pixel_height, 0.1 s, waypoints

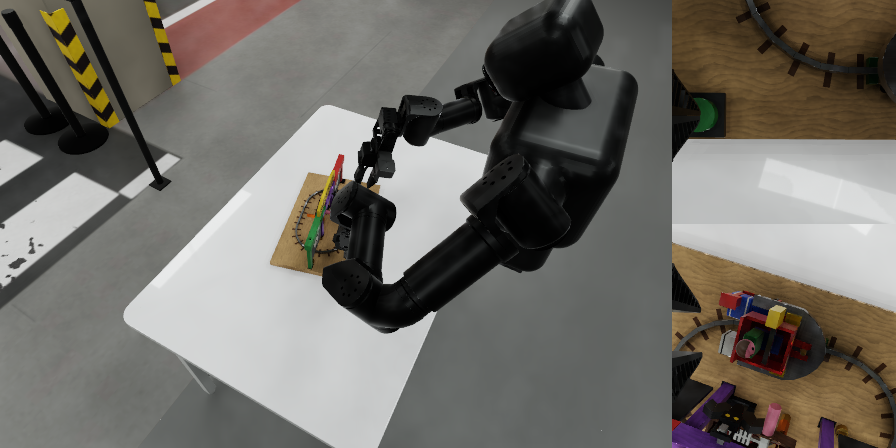R 90 933 921, -21 98 3, -98 -20 -7, 26. L 52 1011 687, 5 99 16, 97 -1 -25, 0. Camera 1082, 0 78 63, 100 0 0

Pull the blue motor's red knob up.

R365185142482517489501 L352259071500500500500
